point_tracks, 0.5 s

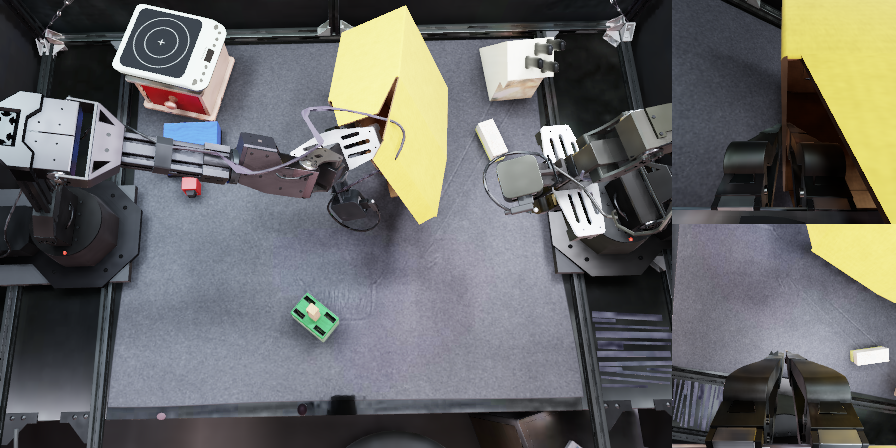R 281 -24 803, -23 32 92, -20 -94 28, 0. L 37 -163 950, 36 -43 83, 86 -20 -48, 2. Camera 1010, -1 -29 -96
0: (581.9, 173.8, 0.693)
1: (531.4, 213.8, 0.800)
2: (527.3, 201.0, 0.806)
10: (332.2, 151.9, 0.850)
11: (363.5, 127.5, 0.944)
12: (352.0, 131.2, 0.955)

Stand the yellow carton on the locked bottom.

0: (581.8, 173.8, 0.693)
1: (531.4, 213.7, 0.801)
2: (527.3, 200.9, 0.806)
10: (326.6, 146.4, 0.824)
11: (359.5, 132.4, 0.925)
12: (351.3, 140.1, 0.935)
